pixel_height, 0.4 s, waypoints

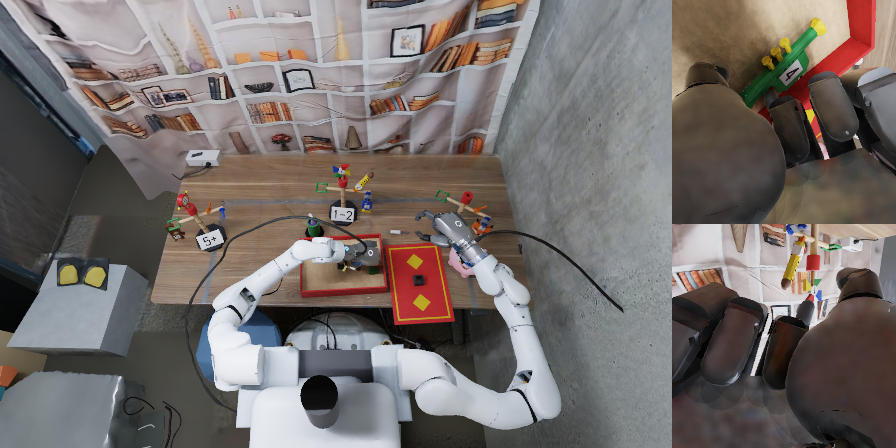R 243 1089 573, -65 65 39, 0 51 -86, 32, tips -38 -144 234, -36 -183 233, -9 -140 134, 11 -142 126, 27 -153 114. L 91 1349 545, -4 97 22, 94 -4 35, 42, tips -43 144 229, -42 195 229, -13 148 138, 9 151 137, 24 157 120. Camera 1416, -2 88 47, 100 2 0

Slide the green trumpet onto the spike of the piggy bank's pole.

R418226327500500500503t500499500i500500500 L369266056500501500492t501501500i500500500
